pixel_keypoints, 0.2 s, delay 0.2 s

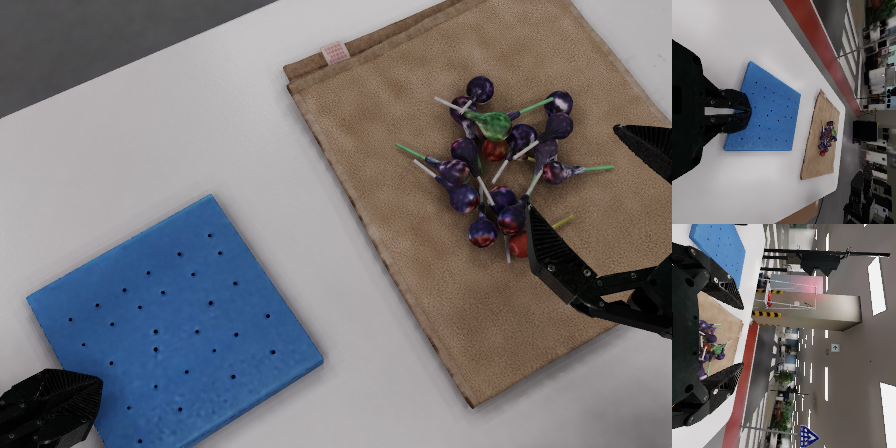R 170 -57 655, -65 -70 29, 75 -63 18, 95. L -211 143 717, 49 -23 84, 75 61 -27, 0. Camera 745, 0 -41 -91

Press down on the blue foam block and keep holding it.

R836488574671480542743288476 L143845503265761502250738503
